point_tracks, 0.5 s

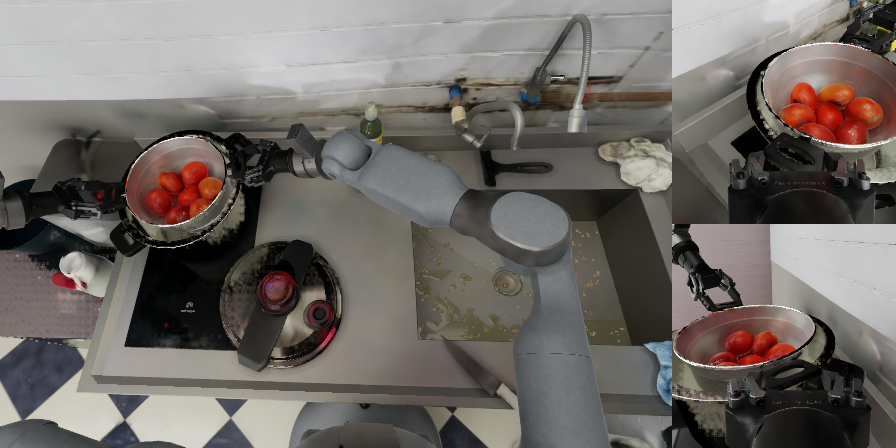R -234 -141 867, -87 -4 49, 27 -88 39, 69. L -508 -69 864, 60 -19 78, 67 66 -35, 70. Camera 899, -7 -42 -91
0: (276.4, 161.9, 0.807)
1: (228.6, 179.7, 0.849)
2: (242.9, 148.6, 0.884)
10: (57.3, 202.1, 0.770)
11: (127.3, 206.9, 0.848)
12: (109.6, 182.7, 0.879)

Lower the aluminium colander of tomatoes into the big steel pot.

0: (276.2, 165.2, 0.814)
1: (227.7, 185.8, 0.854)
2: (244.6, 149.0, 0.895)
10: (59.2, 203.0, 0.775)
11: (130.2, 210.2, 0.850)
12: (109.4, 181.6, 0.887)
